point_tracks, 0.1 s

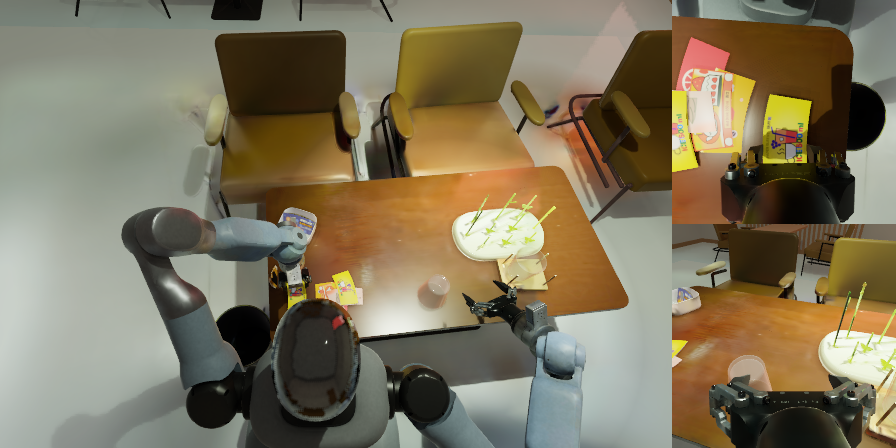R 415 184 1134, -32 -37 87, 92 -33 20, 103. L -130 212 1265, -2 54 84, -98 14 -11, 58. Camera 1231, 2 -50 -87
0: (506.3, 309.8, 1.029)
1: (459.4, 294.5, 1.122)
2: (495.1, 279.2, 1.146)
10: (293.5, 272.9, 1.164)
11: (284.4, 290.6, 1.261)
12: (308.2, 286.7, 1.270)

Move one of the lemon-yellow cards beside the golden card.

10: (293.7, 273.6, 1.169)
11: (286.3, 291.1, 1.266)
12: (306.7, 287.7, 1.274)
